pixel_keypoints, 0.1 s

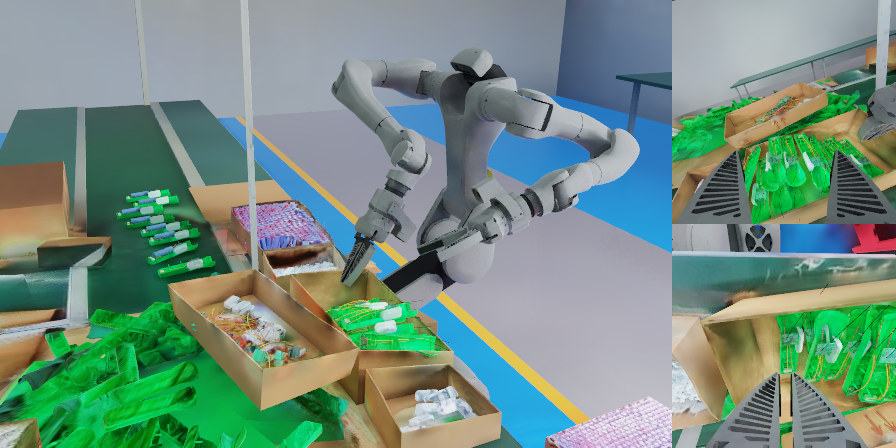R 29 136 1726, -48 88 -1, 35 17 -92, 13. L 212 64 1551, -89 43 -16, -21 -6 98, 119. Camera 818, 0 -94 -34

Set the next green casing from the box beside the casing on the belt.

R534520500510581498514585501 L641508500585539500606548500
